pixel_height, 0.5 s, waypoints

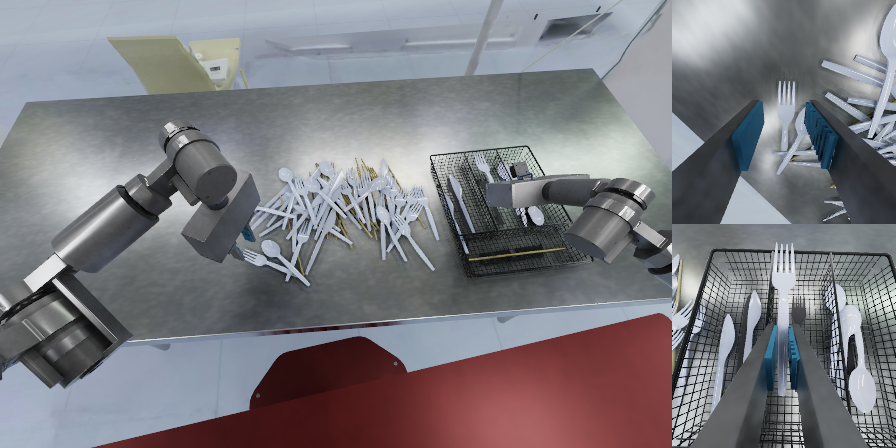R 354 583 431, -9 78 62, 99 0 15, 9. L -197 592 296, 0 100 0, 37 0 93, 36. Base. Head -11 60. Camera 657, -1 86 51, 100 1 0

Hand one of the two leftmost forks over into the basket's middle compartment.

R494199027501504499491 L244246065500500500499 B500500500 E501500
